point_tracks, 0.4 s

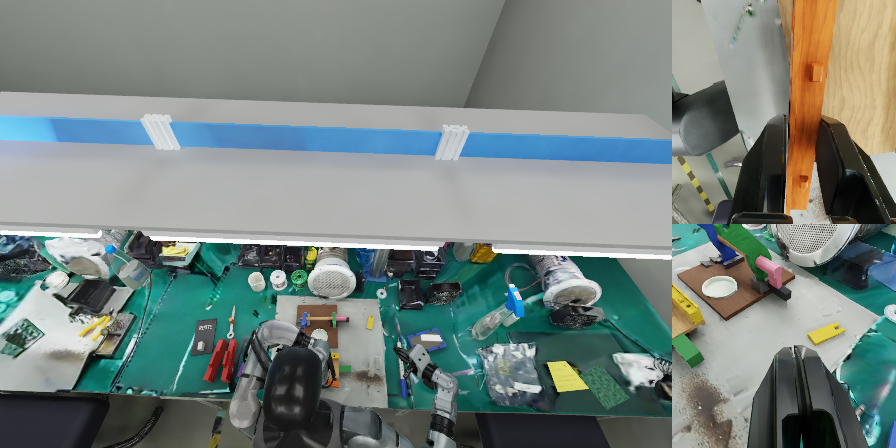R 199 412 882, -67 -26 69, 70 -54 48, 0. L -53 522 899, 0 64 77, 19 -76 63, 15. Camera 1090, 2 -64 -76
0: (430.6, 373.8, 0.799)
1: (395.1, 352.6, 0.877)
2: (398.7, 347.9, 0.887)
10: (318.3, 373.2, 0.807)
11: (321.1, 375.0, 0.910)
12: (318.8, 386.7, 0.889)

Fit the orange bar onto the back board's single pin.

0: (430.6, 373.8, 0.799)
1: (395.2, 352.5, 0.877)
2: (398.8, 347.8, 0.887)
10: (318.2, 373.6, 0.811)
11: (320.5, 377.9, 0.910)
12: (319.1, 384.6, 0.898)
